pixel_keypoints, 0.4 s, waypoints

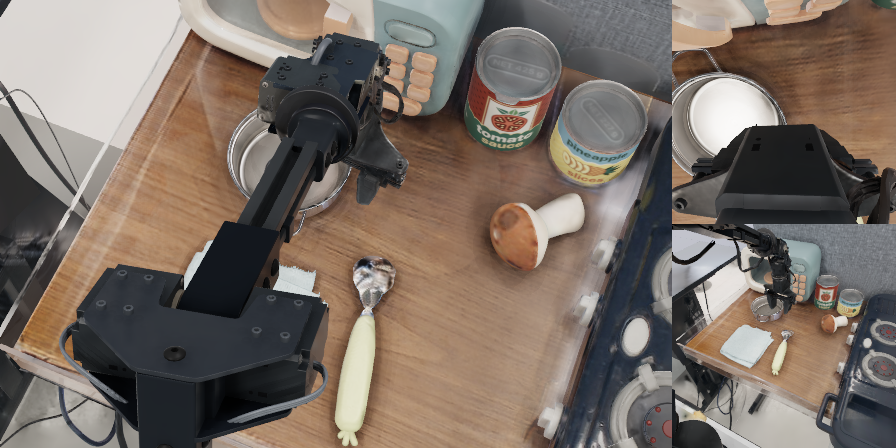R 4 -39 812, -1 40 91, 88 43 -18, 37. Camera 770, 0 -40 -91

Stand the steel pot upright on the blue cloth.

R509331527495434520518450528
